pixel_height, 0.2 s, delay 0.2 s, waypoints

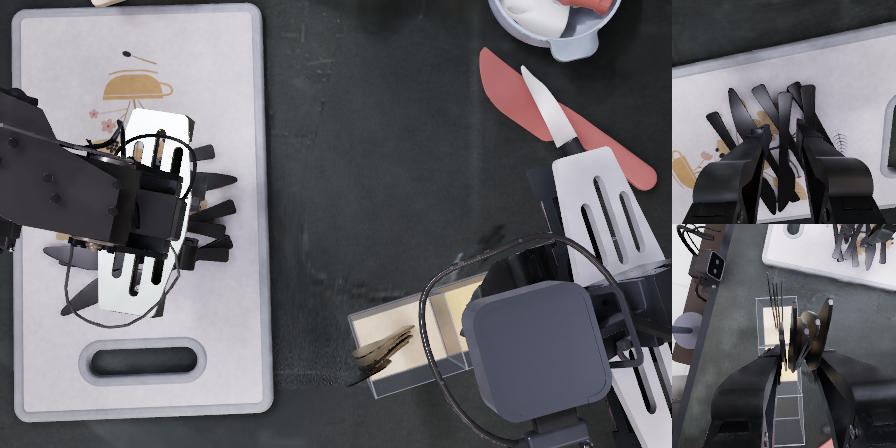R 101 459 -24, -51 84 -17, -30 1 95, 18. L -115 672 48, 1 100 0, -15 0 -99, 20. Camera 709, 2 100 7, 100 -2 0

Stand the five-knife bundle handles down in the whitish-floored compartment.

R491323249500500499482 L184223036501501501499
